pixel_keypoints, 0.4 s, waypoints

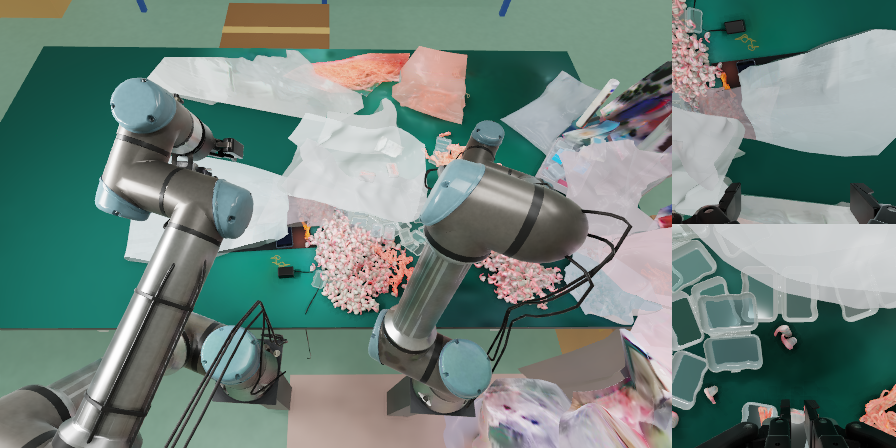R 379 -76 1237, -1 49 87, -8 -87 49, 15. L -264 -149 836, 1 5 100, -100 -5 1, 87. Camera 1078, 2 -49 -87

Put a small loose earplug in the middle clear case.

R635445491625481495621474488
